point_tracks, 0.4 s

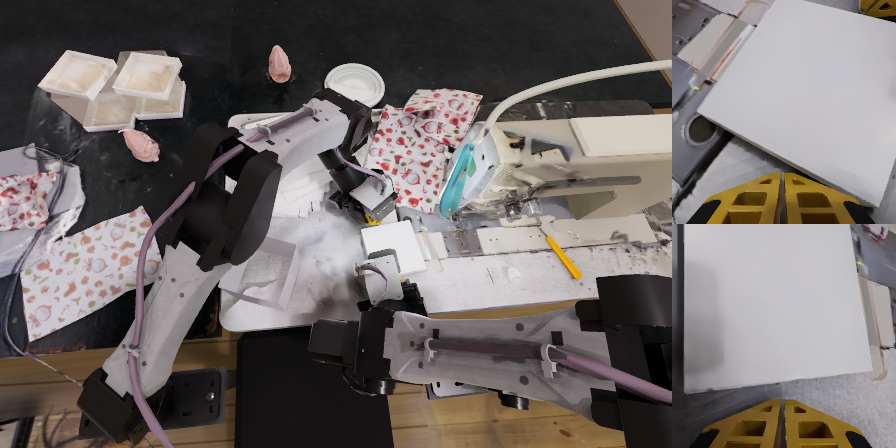R 112 113 561, 26 -33 91, 89 -27 -36, 0. L 80 -10 614, 52 74 43, -76 63 -17, 0. Camera 572, 5 -38 -92
0: (390.7, 327.3, 0.452)
1: (392.0, 287.0, 0.564)
2: (402.6, 284.8, 0.557)
10: (345.6, 170.3, 0.562)
11: (372.5, 222.2, 0.612)
12: (379.8, 215.9, 0.615)

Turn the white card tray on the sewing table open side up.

0: (388.9, 320.0, 0.454)
1: (389.8, 280.4, 0.566)
2: (400.3, 278.1, 0.559)
10: (346.7, 174.1, 0.560)
11: (373.9, 226.3, 0.608)
12: (381.2, 219.9, 0.611)
